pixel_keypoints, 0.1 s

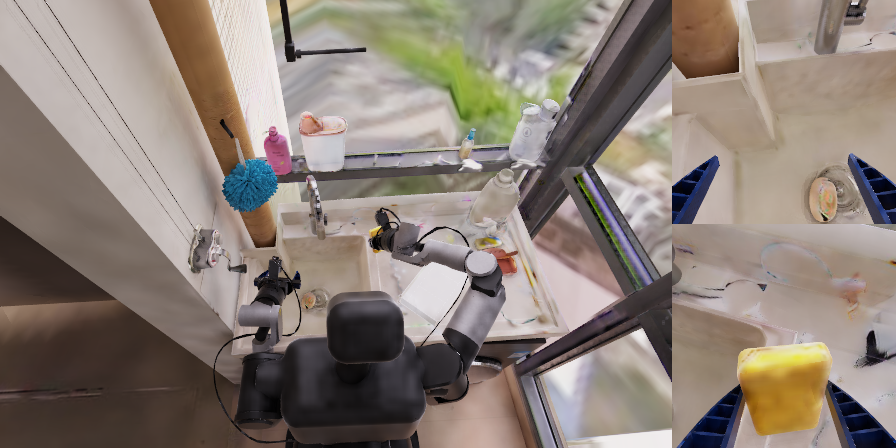R 170 55 1405, -19 -5 98, 94 -31 16, 61. L -201 186 1331, 9 -34 94, 100 4 -9, 102. Camera 1293, -3 -56 -83

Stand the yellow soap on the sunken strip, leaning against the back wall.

R549525515538516517548513509
